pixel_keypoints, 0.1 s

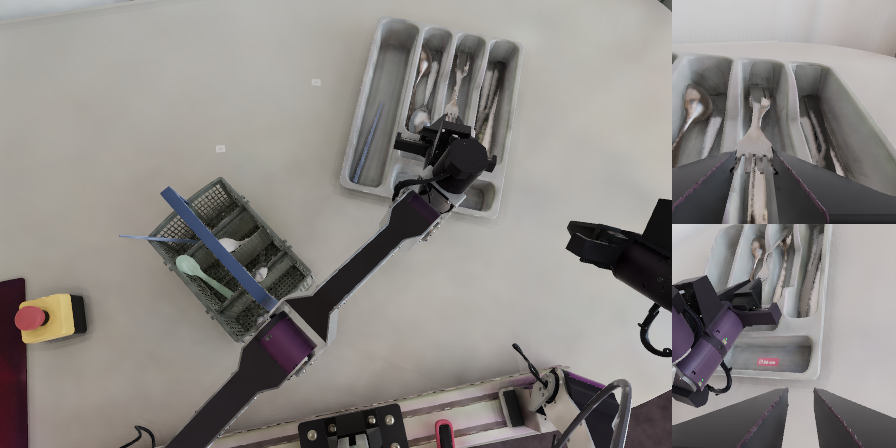R 318 6 563, -23 -39 89, 93 18 32, 15. L 202 -181 757, 26 -77 58, 96 27 -9, 23. Camera 762, 0 -26 -96

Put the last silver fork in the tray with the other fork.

R824574500730503499752510501 L607423515621352512610348510
